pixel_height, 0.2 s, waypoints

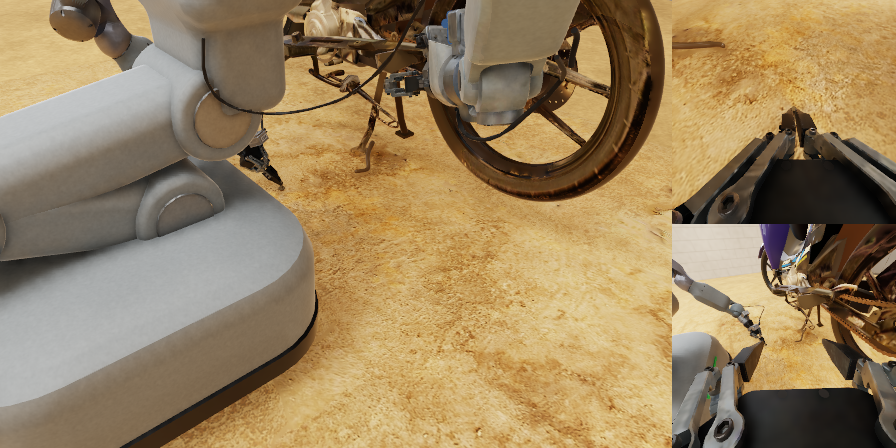R 126 342 898, -26 38 89, 96 0 28, 83. L -153 739 1211, 71 65 -28, -37 0 -93, 5. Camera 767, 0 59 81, 100 0 0

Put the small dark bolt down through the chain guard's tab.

R407083424500500500499 L277178038501500499495
